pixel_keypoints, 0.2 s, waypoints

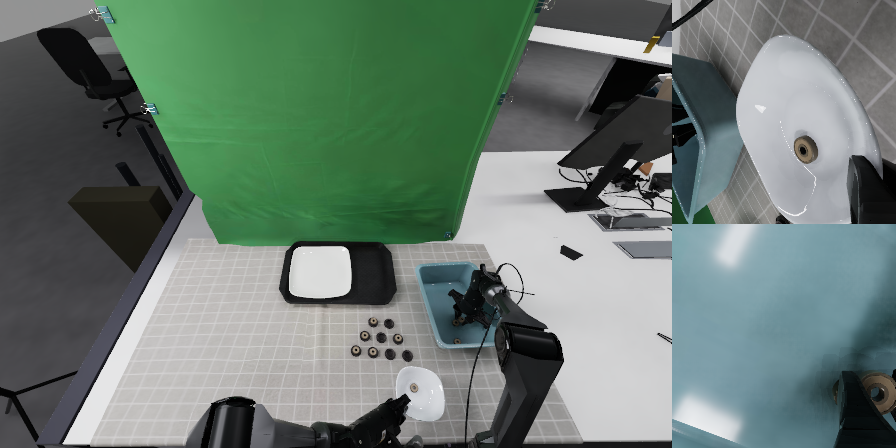R 421 316 925, 1 72 69, 55 57 -61, 21. L 170 471 710, 64 17 75, -54 79 28, 3. Camera 923, -2 -69 -72

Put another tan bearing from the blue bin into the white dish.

R639611438622635441630644450 L541800500564777499567770502
